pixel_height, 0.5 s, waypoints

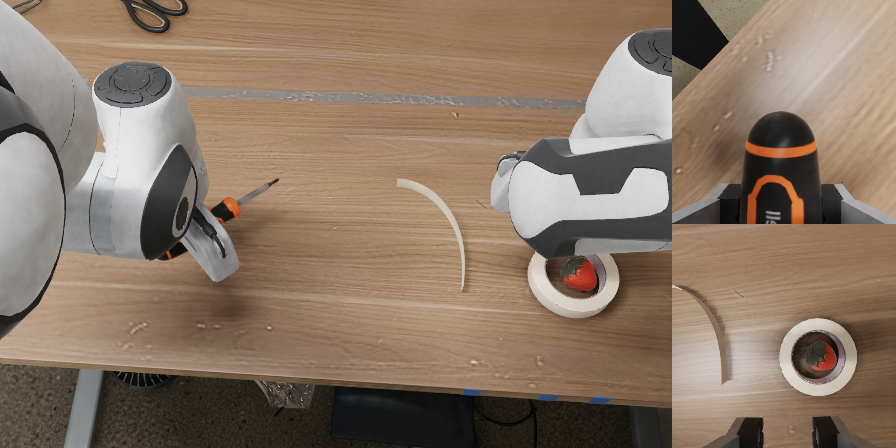R 272 697 403, 0 100 0, 99 0 -14, 27. L -187 763 428, -1 100 0, -64 -1 77, 38. Camera 869, 0 86 50, 100 0 0

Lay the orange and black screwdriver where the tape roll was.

R571225172500500500499 L210250087500448499462
